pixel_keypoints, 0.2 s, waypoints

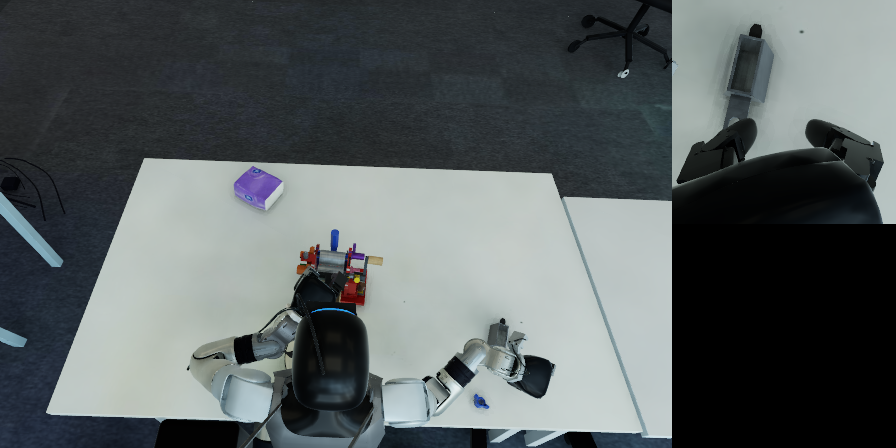R 450 334 996, 15 10 98, 98 10 -16, 43, tips -16 57 131, -17 109 128, -50 43 60. L -20 138 974, 20 -24 95, 78 -55 -30, 33, tips 8 60 125, 10 101 131, 45 40 55. Camera 1053, 3 -56 -83

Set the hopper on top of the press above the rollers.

R701725500669703501700709500t500501500i500499500m500500500 L471606484493569488475592487t500501500i500500500m500500500
